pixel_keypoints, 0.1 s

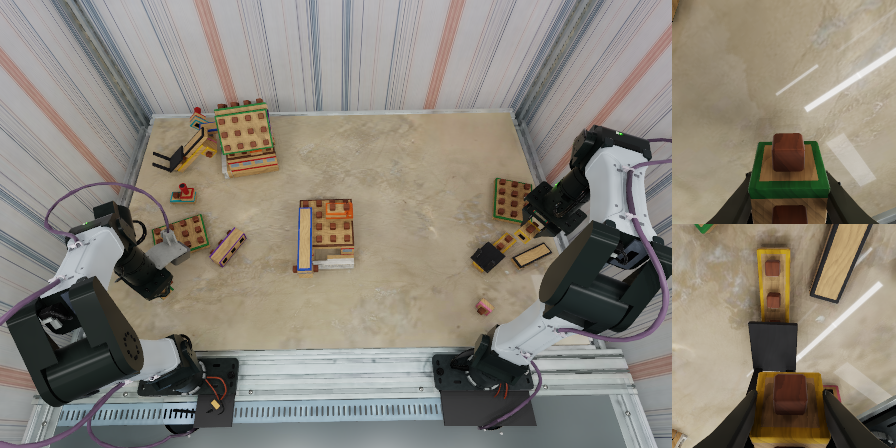R 411 9 787, -11 50 86, 64 70 -33, 31. L -392 143 833, 0 51 86, 82 49 -29, 31. Camera 845, -1 -49 -87

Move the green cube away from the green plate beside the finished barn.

R722441496682481495688491507 L304567500331601508325595496
